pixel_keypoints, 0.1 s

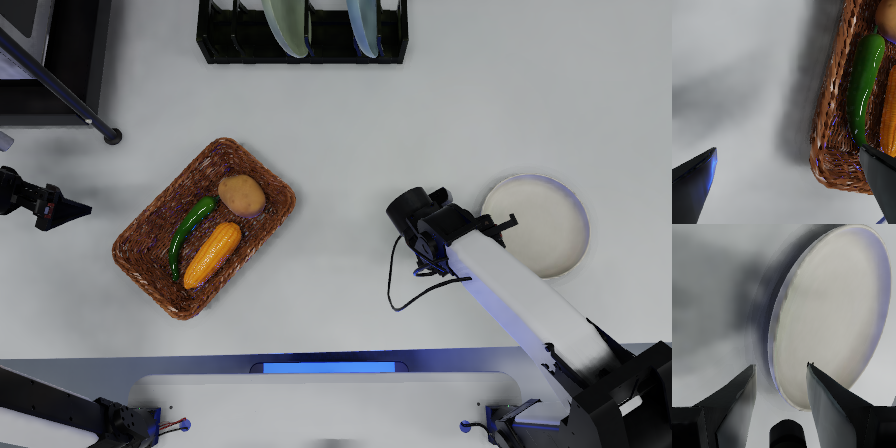R 241 31 716, 59 -2 81, 72 -42 -54, 29. L -412 -30 661, 47 11 88, 84 26 -48, 89. Camera 767, 0 -24 -97

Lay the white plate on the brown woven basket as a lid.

R617536505634536501658520504 L144450500255485498215459502
